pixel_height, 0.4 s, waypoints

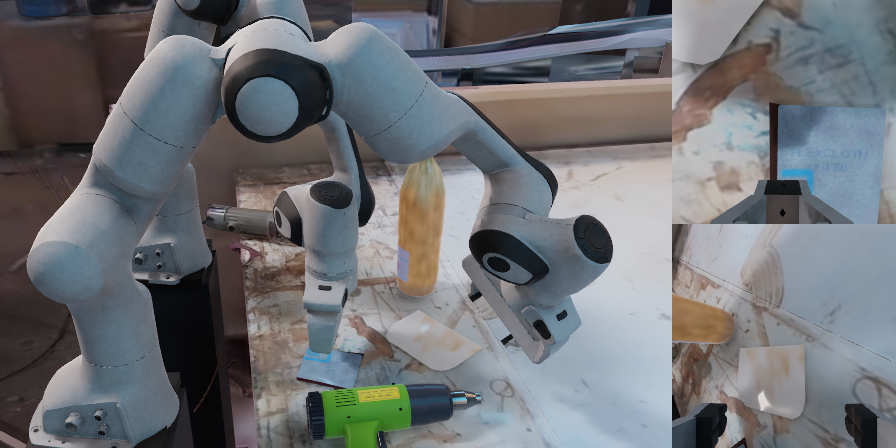R 260 659 889, -28 82 50, 54 56 -62, 77. L -7 734 937, 0 100 1, -18 1 -98, 0. Camera 781, 0 48 88, 100 0 0

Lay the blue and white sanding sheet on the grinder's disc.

R492317122500500500501 L333336045500500500500
